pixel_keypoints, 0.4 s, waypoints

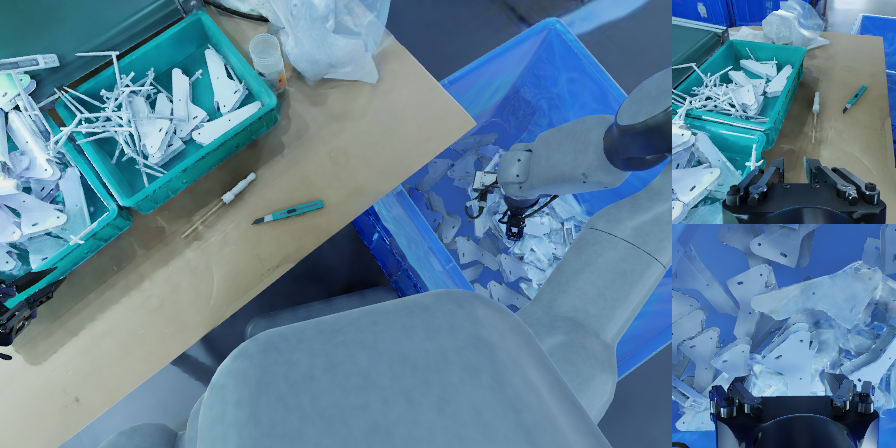R 435 -1 1100, 31 33 89, 25 -93 26, 80. L -417 77 677, 43 -46 77, 82 55 -13, 21. Camera 857, 0 -24 -97

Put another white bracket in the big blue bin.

R690431366664504371672446390 L142654500233590500211565501
